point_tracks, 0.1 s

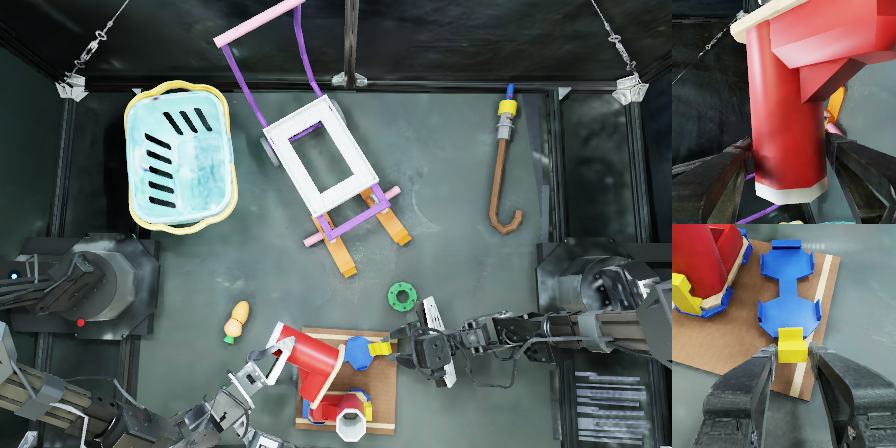R 98 231 791, -83 28 47, -25 -96 14, 22. L -77 193 670, 75 -52 40, -24 36 90, 48. Camera 866, -1 -15 -99
0: (450.4, 337.6, 0.734)
1: (391.6, 358.8, 0.788)
2: (385.7, 336.4, 0.794)
10: (222.1, 397.6, 0.622)
11: (284.6, 347.7, 0.701)
12: (290.3, 343.4, 0.639)

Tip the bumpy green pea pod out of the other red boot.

0: (450.4, 337.6, 0.734)
1: (390.0, 352.9, 0.790)
2: (387.2, 342.2, 0.792)
10: (230.6, 395.5, 0.624)
11: (292.3, 343.1, 0.685)
12: (296.0, 343.4, 0.664)
